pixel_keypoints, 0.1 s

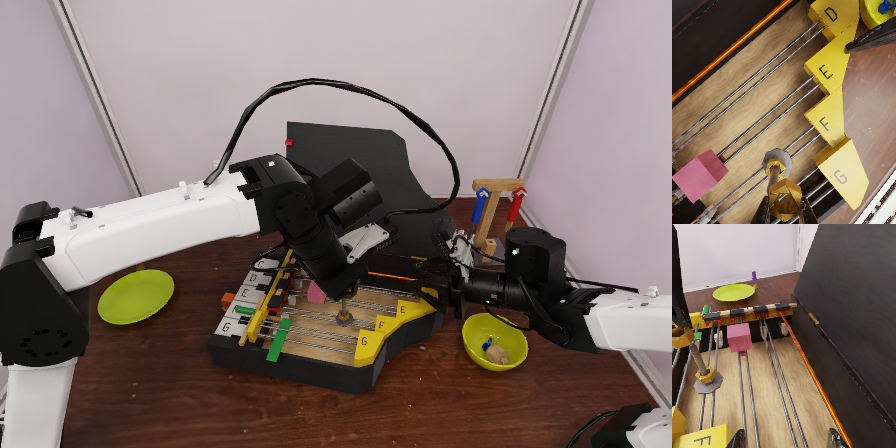R 140 93 622, -85 -7 52, 47 -55 70, 45. L 19 105 576, 33 58 75, 59 49 -64, 17. Camera 630, -1 -78 -62

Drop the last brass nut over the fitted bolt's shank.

R653596500572598497585559503 L481534510510599518503588498
